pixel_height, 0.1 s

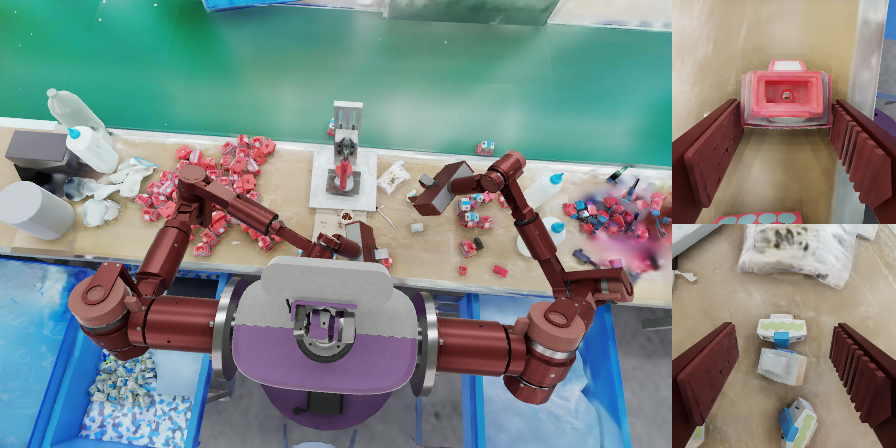R 257 1092 473, -36 88 30, 64 0 77, 52. L 139 1127 270, 50 87 4, 9 -1 -100, 47. Camera 1148, 1 95 32, 100 -1 0

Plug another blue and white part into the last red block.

R419192056500500500499 L380262021500500500487
